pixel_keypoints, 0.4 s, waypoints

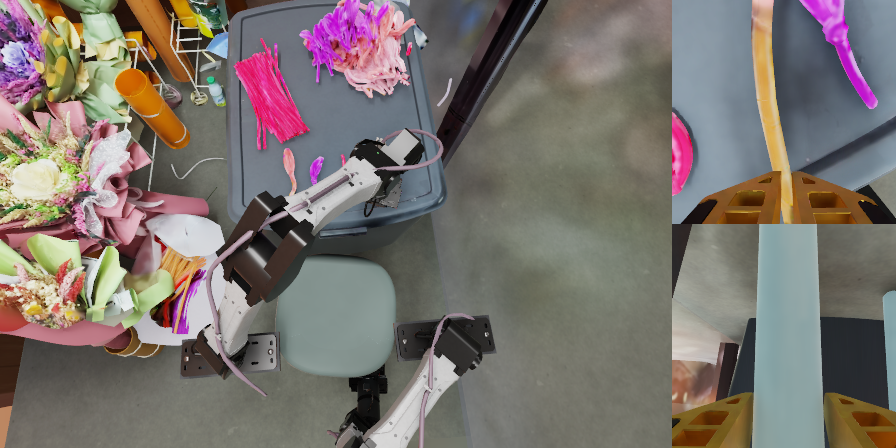R 91 387 1032, 7 -49 87, -100 2 9, 35. L 96 -70 846, 9 8 99, 96 26 -11, 4. Camera 822, -1 -32 -95

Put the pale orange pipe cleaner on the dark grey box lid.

R530752507531695507525695504 L541433515540448514534448512
